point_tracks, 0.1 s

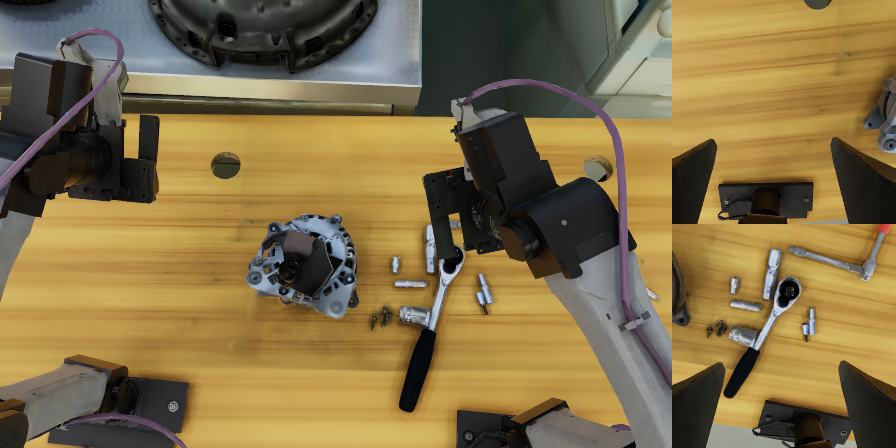R 178 5 754, -5 -13 99, 98 -20 2, 86. L -276 -57 758, 5 -17 98, 99 10 -4, 86. Camera 956, 0 -32 -95
0: (507.9, 243.4, 0.635)
1: (435.5, 236.2, 0.753)
2: (516.4, 219.2, 0.755)
10: (74.0, 190.7, 0.640)
11: (160.8, 183.4, 0.756)
12: (79.2, 175.7, 0.761)

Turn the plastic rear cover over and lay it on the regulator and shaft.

0: (523.7, 247.0, 0.636)
1: (446.9, 242.0, 0.753)
2: (527.9, 225.4, 0.758)
10: (73.8, 190.7, 0.641)
11: (160.9, 183.4, 0.757)
12: (78.7, 175.7, 0.761)
